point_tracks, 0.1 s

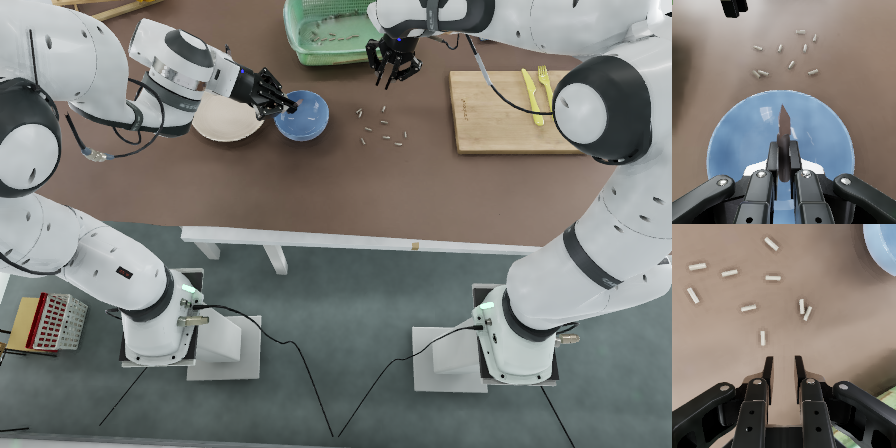R 114 -341 1042, -21 47 86, -91 -42 1, 21. L -105 -271 1005, 76 21 61, 4 93 -37, 11. Camera 923, 0 -37 -93
0: (400.4, 39.7, 0.939)
1: (391.4, 85.1, 1.041)
2: (376.0, 78.1, 1.042)
10: (244.2, 85.8, 0.932)
11: (290.6, 112.3, 0.999)
12: (290.5, 101.2, 1.011)

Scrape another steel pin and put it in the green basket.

0: (403.5, 43.0, 0.941)
1: (395.5, 87.5, 1.044)
2: (380.2, 80.9, 1.045)
10: (244.2, 85.8, 0.932)
11: (290.6, 110.3, 1.001)
12: (290.5, 103.1, 1.009)
